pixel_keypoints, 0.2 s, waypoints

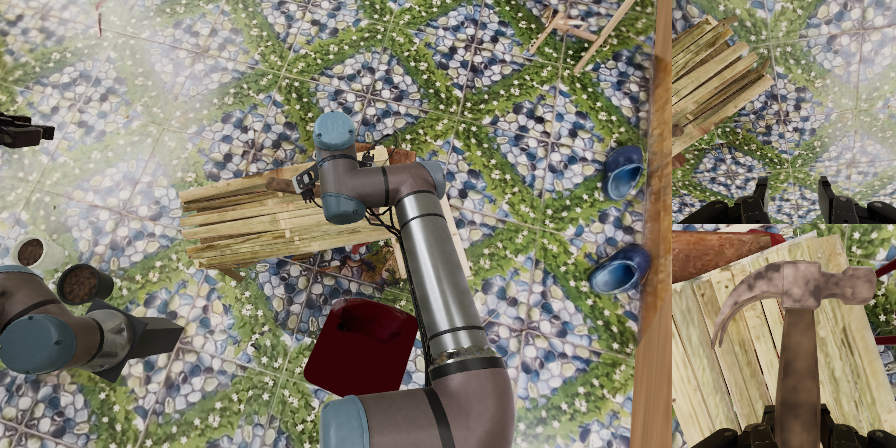R -1 -81 907, 0 28 96, -17 95 -27, 37. L -519 -167 593, 19 -20 96, -92 -38 10, 44. Camera 959, 0 -27 -96

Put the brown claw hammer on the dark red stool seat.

R500423487501447483499457495 L126347500185345500218367500
